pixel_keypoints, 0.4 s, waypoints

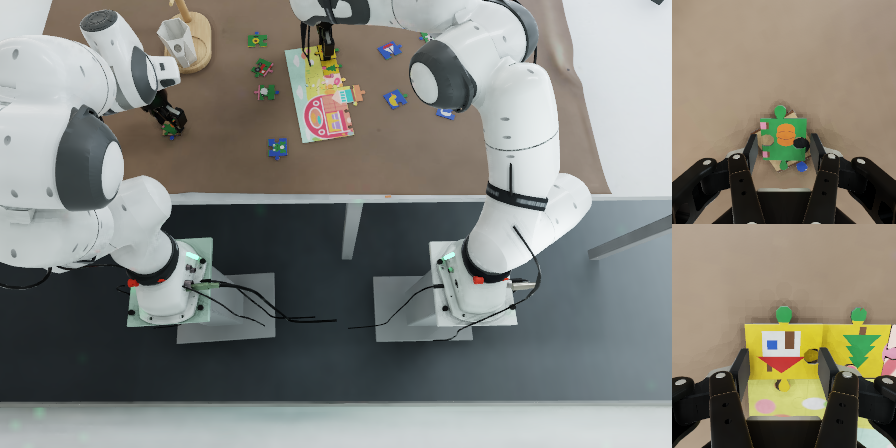R -33 -508 1134, -1 33 94, 21 92 -32, 55. L -444 -268 1046, -1 33 94, 89 43 -14, 56. Camera 913, 1 -33 -94

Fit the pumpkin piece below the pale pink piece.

R487190502486228500490254503 L317310498347360499326346498
